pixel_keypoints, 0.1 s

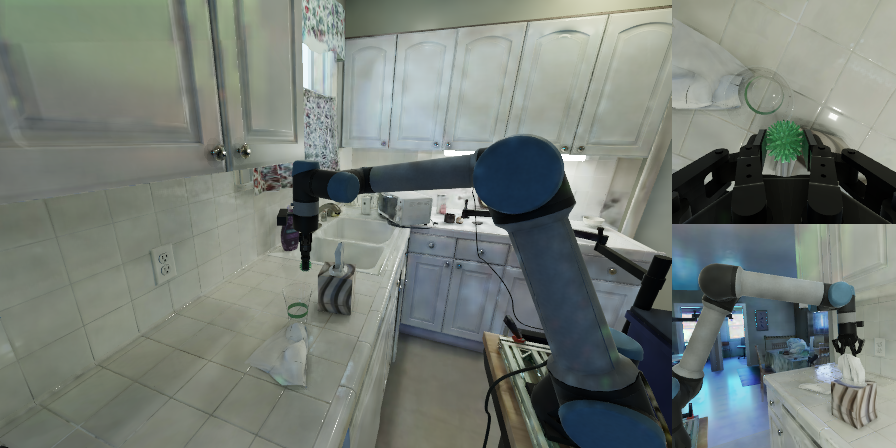R -93 116 829, -4 95 31, -9 -31 95, 32. Camera 551, 2 -95 -30

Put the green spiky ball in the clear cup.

R469503482470561500470557464
